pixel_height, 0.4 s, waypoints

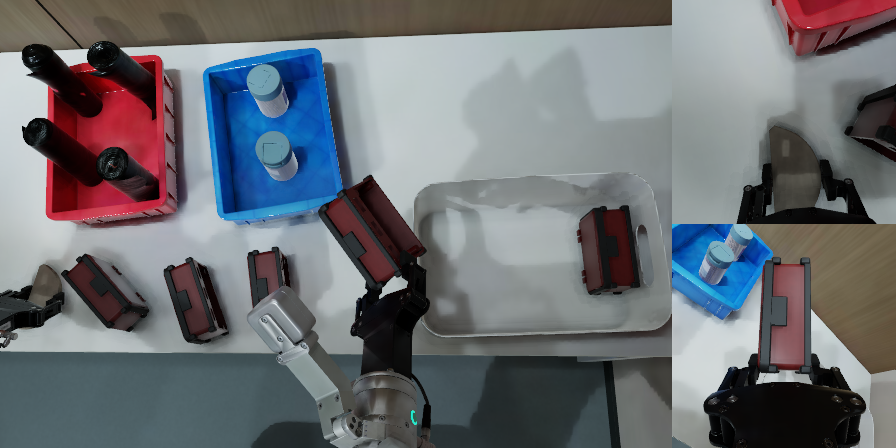R -1 635 103, 6 55 83, 70 -62 36, 46. L -520 842 115, 12 88 46, 98 -2 -20, 45. Camera 861, -9 96 25, 100 9 0

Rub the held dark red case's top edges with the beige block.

R452272232484520522454 L040297019500500500495
